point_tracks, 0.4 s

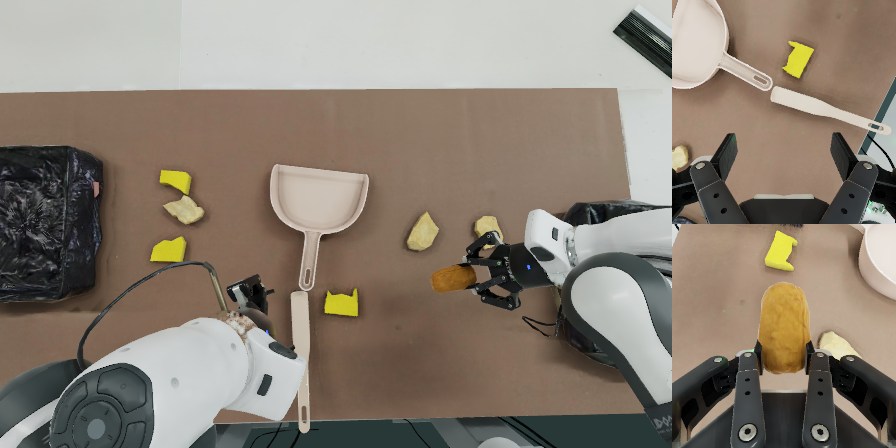R 239 99 692, -58 26 77, -24 -96 14, 37. L -89 150 567, 17 7 98, 36 92 -13, 87. Camera 866, 3 -15 -99
0: (524.0, 265.7, 0.599)
1: (466.4, 291.4, 0.687)
2: (457.8, 261.7, 0.696)
10: (247.2, 338.8, 0.449)
11: (290.5, 353.7, 0.561)
12: (267.1, 287.8, 0.574)

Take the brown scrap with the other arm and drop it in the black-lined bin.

0: (573.0, 277.2, 0.593)
1: (506.5, 291.1, 0.687)
2: (503.4, 280.6, 0.690)
10: (245.5, 337.2, 0.446)
11: (289.4, 352.9, 0.557)
12: (265.8, 286.2, 0.571)
